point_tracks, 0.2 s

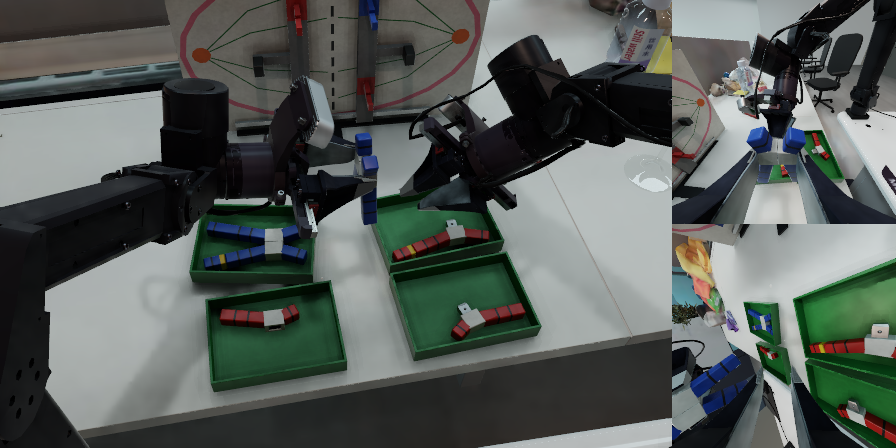R 98 -34 778, -73 40 56, 68 50 54, 28. L 28 -60 701, 96 -6 27, 21 80 -56, 41. Camera 715, 0 -61 -79
0: (506.4, 149.5, 0.711)
1: (405.8, 185.1, 0.765)
2: (430.5, 206.1, 0.791)
10: (250.9, 171.6, 0.668)
11: (368.8, 189.9, 0.684)
12: (355.7, 147.0, 0.719)

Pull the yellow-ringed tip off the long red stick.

0: (496.2, 149.2, 0.718)
1: (414.0, 193.4, 0.798)
2: (443.4, 220.5, 0.801)
10: (250.9, 171.8, 0.668)
11: (364.2, 174.9, 0.696)
12: (359.9, 161.0, 0.707)
